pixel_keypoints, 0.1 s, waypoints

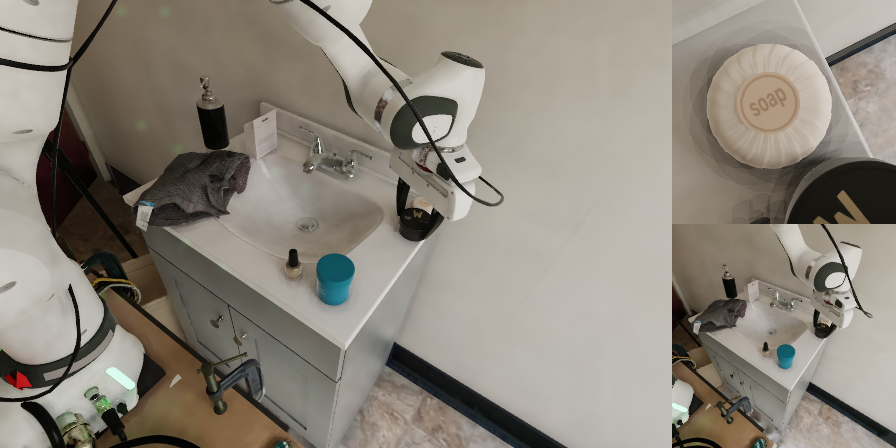R 168 -5 776, -7 73 68, 49 62 -61, 79. Camera 548, 7 -72 -69

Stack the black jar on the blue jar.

R593430502565476505595521500
